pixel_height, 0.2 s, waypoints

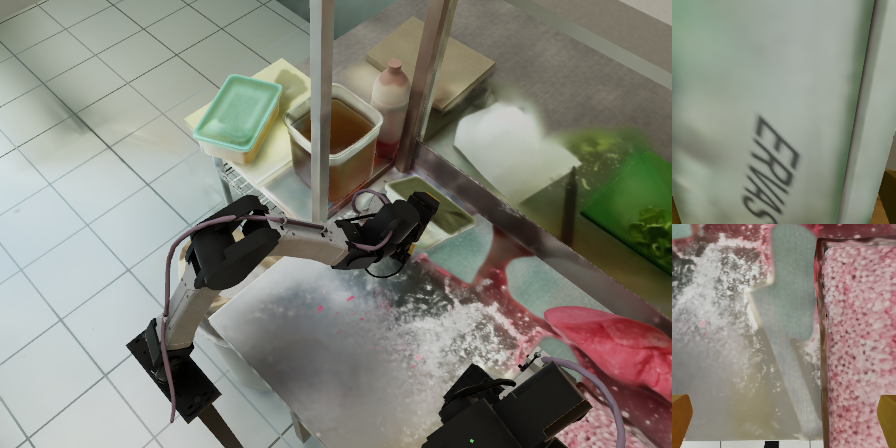R 227 739 179, 36 86 35, 70 0 -72, 94. L 179 959 630, 60 50 62, 35 -87 35, 93. Camera 1056, 0 84 55, 100 0 0

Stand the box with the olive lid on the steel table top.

R508417317 L408242058486502513501
